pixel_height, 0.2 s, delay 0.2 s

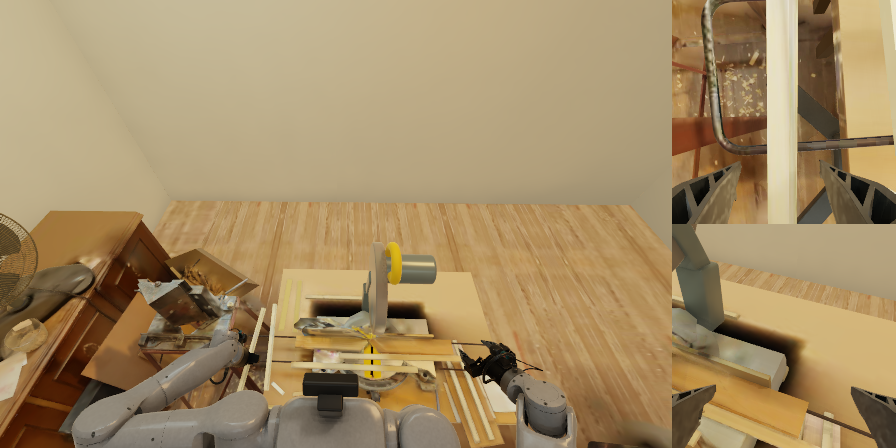R 403 940 316, -23 60 77, 95 -2 30, 78. L -356 1162 338, 1 99 14, 99 0 -11, 46. Camera 1239, -1 75 66, 100 2 0

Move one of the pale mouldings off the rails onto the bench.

L247363074500500500495
